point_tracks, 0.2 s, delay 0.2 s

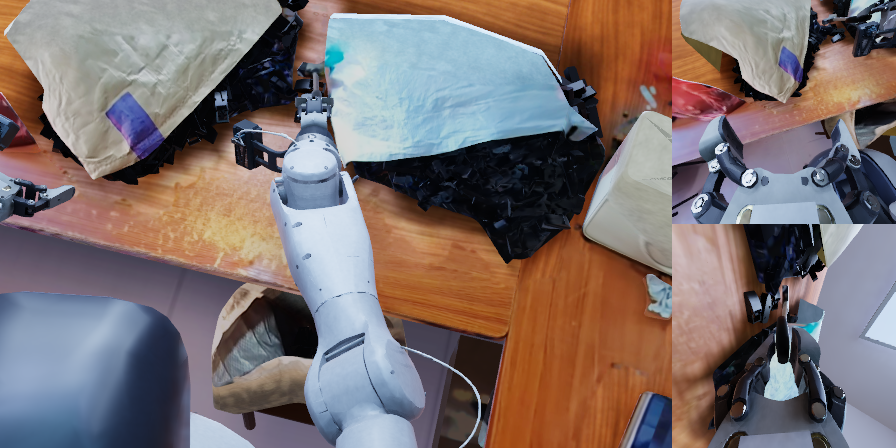R -32 -181 1459, -1 -56 83, -2 -83 -56, 18. L -411 -77 1288, 40 -42 81, 87 44 -21, 126. Camera 1364, 0 -39 -92
0: (314.2, 145.8, 1.360)
1: (315.6, 118.9, 1.470)
2: (314.8, 96.8, 1.448)
10: (-25.7, 202.9, 1.190)
11: (80.5, 190.7, 1.273)
12: (-5.5, 145.0, 1.303)

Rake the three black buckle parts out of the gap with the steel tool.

0: (294.3, 152.7, 1.350)
1: (306.7, 122.8, 1.456)
2: (307.2, 111.1, 1.445)
